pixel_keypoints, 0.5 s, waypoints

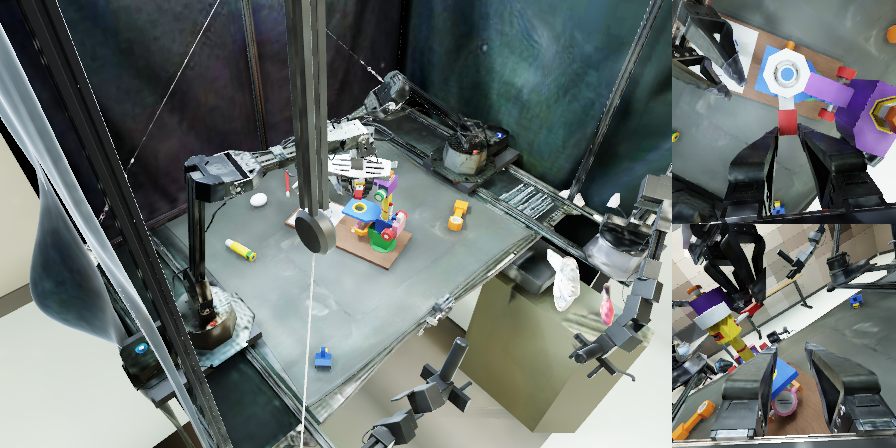R -7 -76 1301, 42 56 -72, -78 62 3, 27. L 55 -74 1218, 6 51 86, 99 9 -12, 18. Camera 1017, 0 -71 -71

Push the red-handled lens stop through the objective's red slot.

R480425500503450500492465500 L521406510525450510517449509
